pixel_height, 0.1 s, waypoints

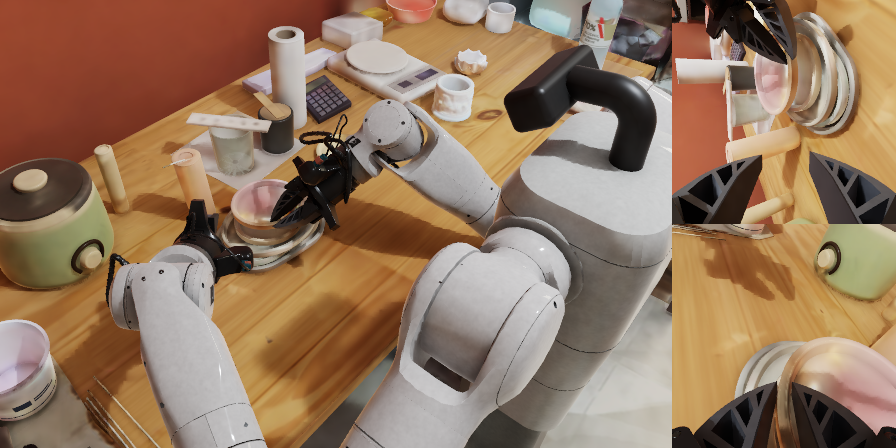R -93 727 777, -78 59 -21, -45 -28 85, 11. L -185 660 669, 2 50 87, -1 87 -50, 44. Camera 810, 0 69 73, 100 -1 0

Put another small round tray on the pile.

R280223079500500499489 L212238150500500500501
